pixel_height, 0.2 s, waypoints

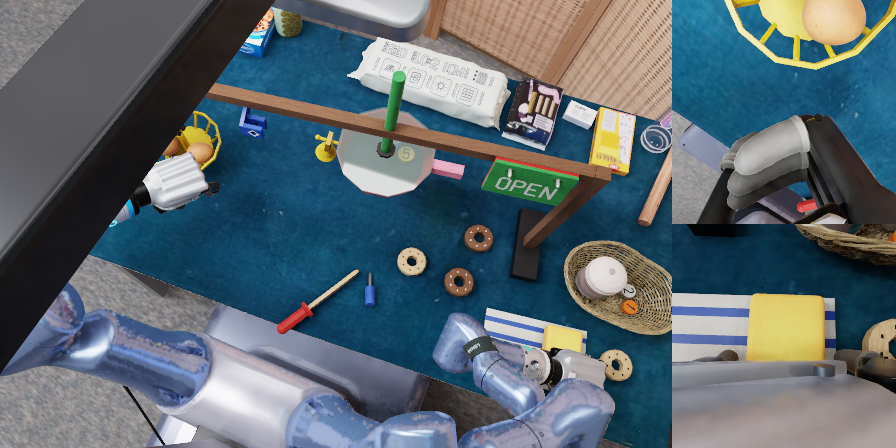R 431 1058 116, 11 87 48, 98 0 -21, 86, tips -23 54 137, -29 159 136, -29 83 76, -47 87 73, -63 88 64. L -271 947 400, 10 99 -5, 90 -7 43, 42, tips 33 78 135, 38 139 133, 36 85 76, 53 87 71, 70 91 66. Camera 1083, 0 94 35, 100 0 0

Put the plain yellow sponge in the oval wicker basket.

R560357023500500501465t500507500i500491501 L194199136500500500505t500500500i500500500
